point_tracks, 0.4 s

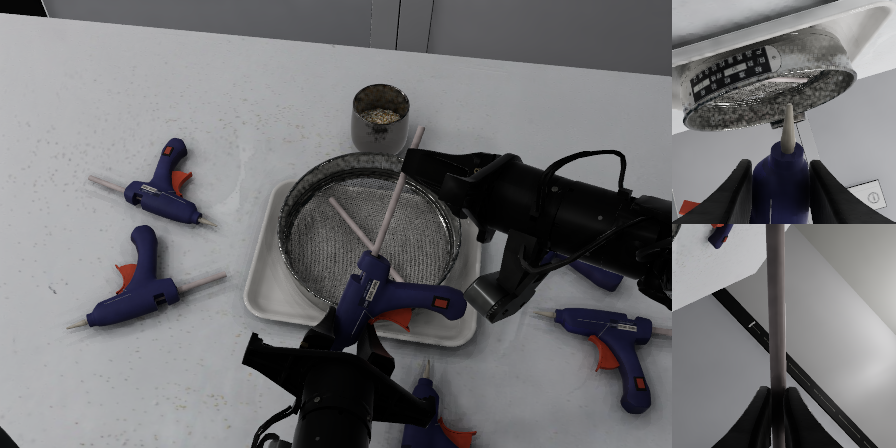R 70 -50 617, -80 -35 48, -53 3 -85, 6. L 9 97 661, 9 -48 87, -93 -35 -10, 29. Camera 718, 0 -57 -82
0: (551.5, 214.0, 0.559)
1: (424.9, 165.7, 0.628)
2: (412.0, 164.6, 0.606)
10: (334.0, 425.9, 0.556)
11: (320.7, 321.2, 0.658)
12: (371.0, 339.6, 0.663)

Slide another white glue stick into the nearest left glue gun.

0: (527.4, 275.5, 0.574)
1: (406.3, 218.2, 0.640)
2: (396.1, 218.5, 0.623)
10: (334.3, 425.2, 0.556)
11: (335.7, 325.8, 0.660)
12: (356.0, 333.2, 0.662)
